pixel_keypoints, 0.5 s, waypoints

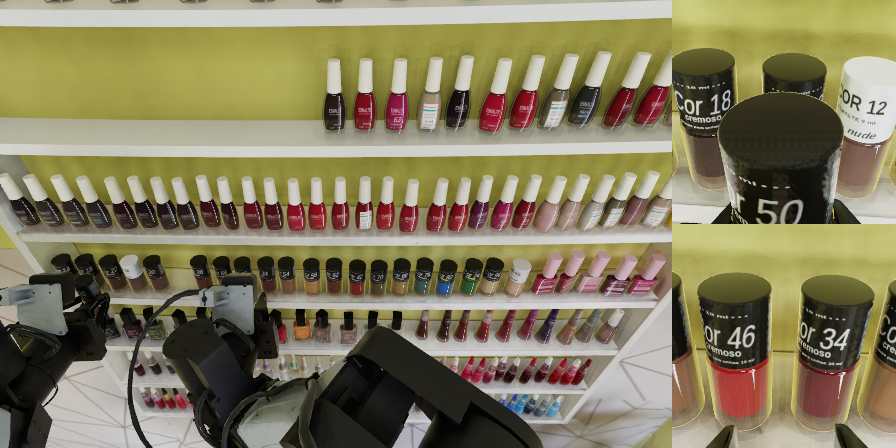R -133 121 601, 0 -49 87, 100 -4 -3, 33. L -372 119 584, -3 -48 88, 100 -4 1, 28. Camera 505, -1 -77 -63

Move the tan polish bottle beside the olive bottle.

R351719499364624498394625497 L195707503264613500241613503
